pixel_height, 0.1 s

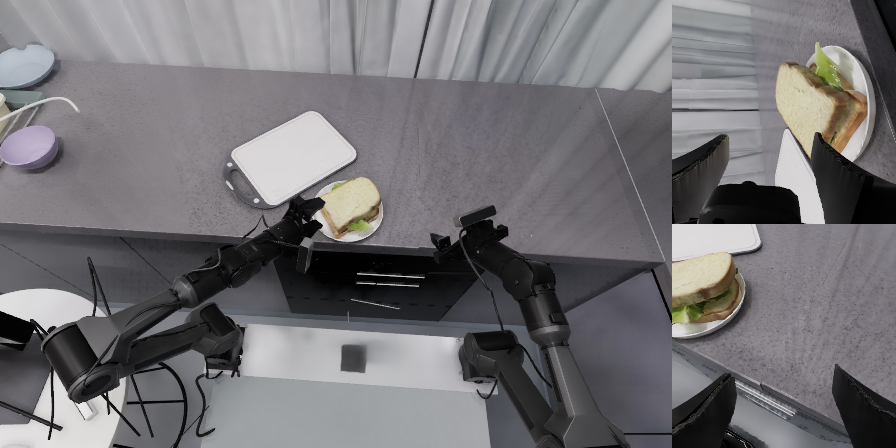R 248 698 378, -31 63 72, 92 -1 40, 71. L -41 687 413, 64 32 70, -21 95 -25, 65. Camera 815, 0 87 49, 100 0 0

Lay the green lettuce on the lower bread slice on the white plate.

R451232117500500500501 L316219111496500504501
